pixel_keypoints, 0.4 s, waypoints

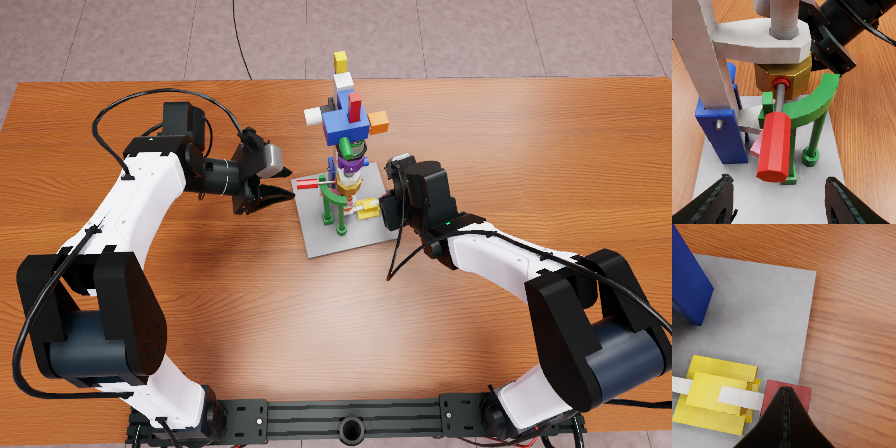R 115 -60 808, -28 -34 90, 92 -35 16, 0. L -88 -69 687, 85 5 52, 18 91 -38, 44. Camera 795, 1 -37 -93

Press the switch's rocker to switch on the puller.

R581489516551464515559459515 L382430500453467499448416502
